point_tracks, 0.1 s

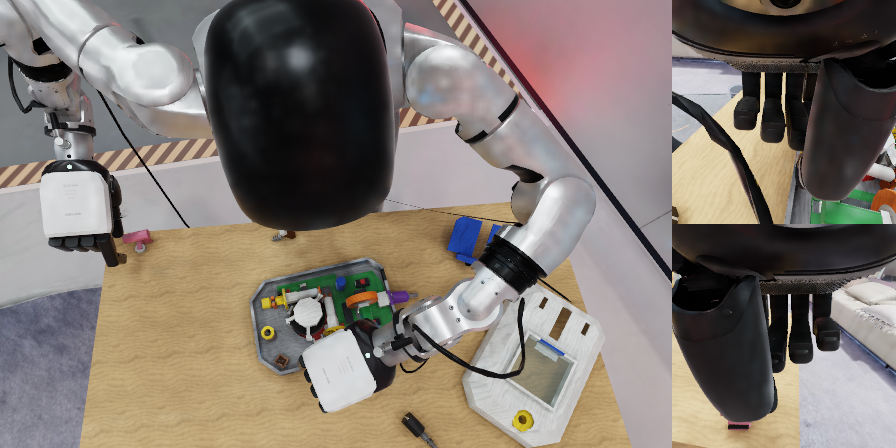R -370 35 695, -2 45 89, 24 87 -43, 33, tips 5 91 209, -10 171 199, -14 78 131, -32 80 122, -51 87 115. L 6 204 641, -1 -10 99, 94 -34 -3, 15, tips -58 -102 196, -69 -160 185, -50 -79 119, -66 -79 108, -83 -84 96. Camera 895, 0 -40 -92
0: (80.5, 211.2, 0.588)
1: (118.6, 231.1, 0.706)
2: (118.8, 258.8, 0.684)
3: (0.005, 0.091, 0.209)
4: (-0.010, 0.171, 0.199)
5: (-0.014, 0.078, 0.131)
6: (-0.032, 0.080, 0.122)
7: (-0.051, 0.087, 0.115)
10: (341.2, 393.4, 0.522)
11: (350.2, 350.3, 0.641)
12: (329.5, 357.6, 0.642)
13: (-0.058, -0.102, 0.196)
14: (-0.069, -0.160, 0.185)
15: (-0.050, -0.079, 0.119)
16: (-0.066, -0.079, 0.108)
17: (-0.083, -0.084, 0.096)

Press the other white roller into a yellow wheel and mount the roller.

0: (81.8, 203.2, 0.594)
1: (121.3, 218.4, 0.716)
2: (121.9, 250.2, 0.692)
10: (340.6, 393.6, 0.522)
11: (345.1, 351.9, 0.641)
12: (333.1, 356.2, 0.642)
14: (-0.069, -0.159, 0.185)
